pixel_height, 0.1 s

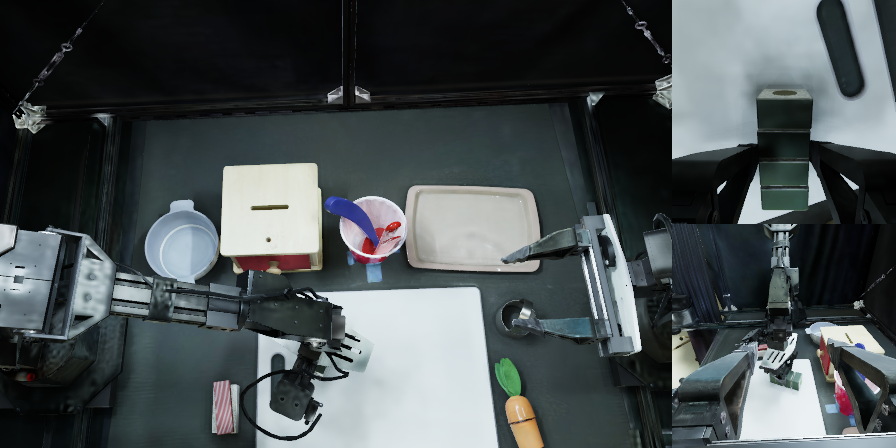R 189 611 145, -100 0 -5, -5 3 100, 63. L -34 884 128, -2 100 0, -93 -2 36, 36. Camera 918, -2 94 34, 100 2 0

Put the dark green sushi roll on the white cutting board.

R517291307500500500500 L325344038500500498512
